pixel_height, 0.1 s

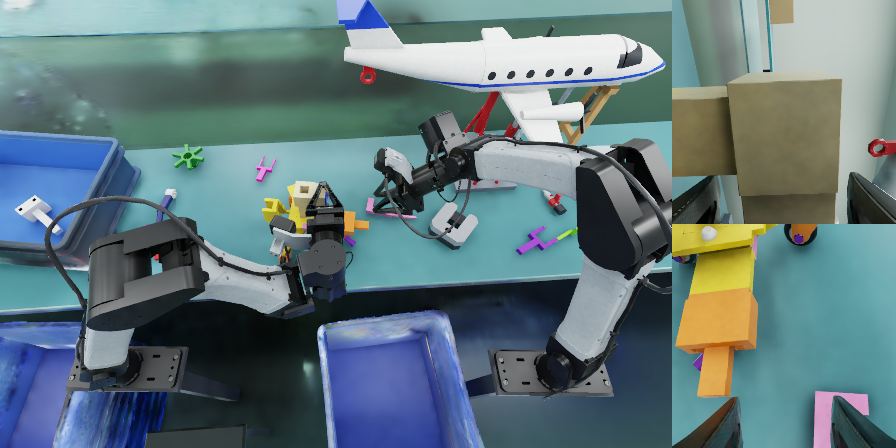R 90 638 419, -77 64 -4, 10 17 98, 46. L -29 565 378, -8 0 100, 3 -100 0, 64. Camera 714, -1 87 49, 100 1 0

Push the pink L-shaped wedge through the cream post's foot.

R398203058513511483501 L323202152500500500501
